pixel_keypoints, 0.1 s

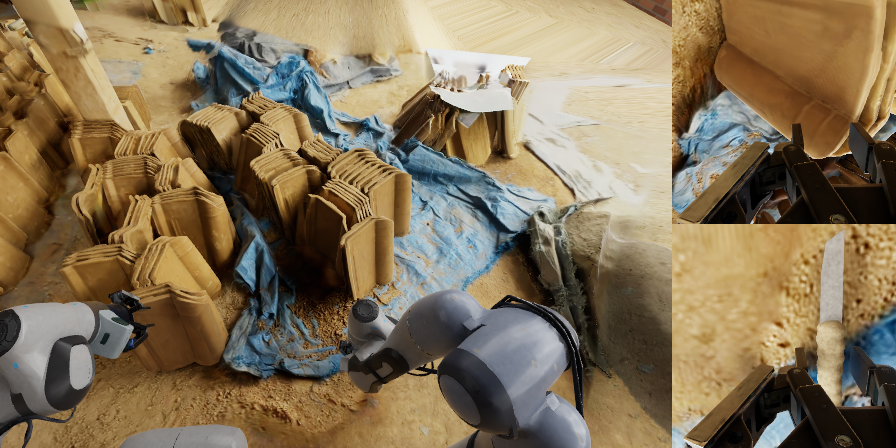R 80 443 1069, 1 66 75, -100 -6 7, 39. L -476 236 804, 5 21 98, -36 -91 22, 41. Camera 1113, -1 -66 -75

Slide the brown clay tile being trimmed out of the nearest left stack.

R525677500535699500514696500 L286618562315602552320631554
